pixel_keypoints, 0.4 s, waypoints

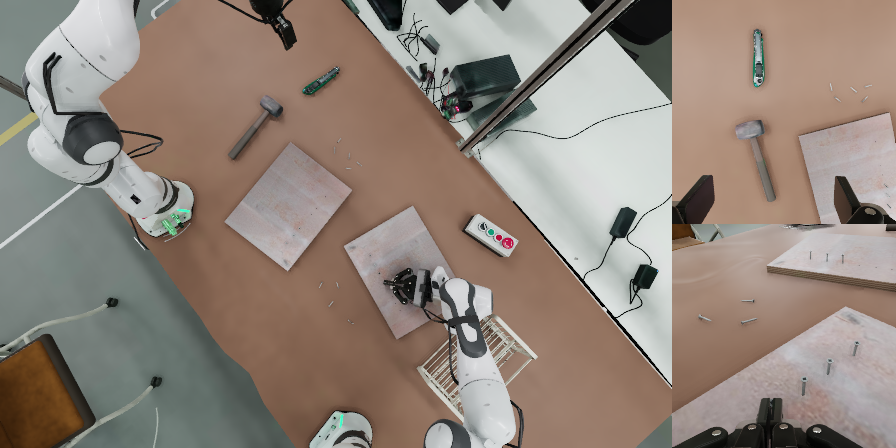R 186 211 1306, -83 -8 55, 19 -97 15, 5. L -145 -472 907, 5 13 99, 60 79 -13, 88. Camera 1357, 0 -11 -99

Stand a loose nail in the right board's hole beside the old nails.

R583596499551595498552580499
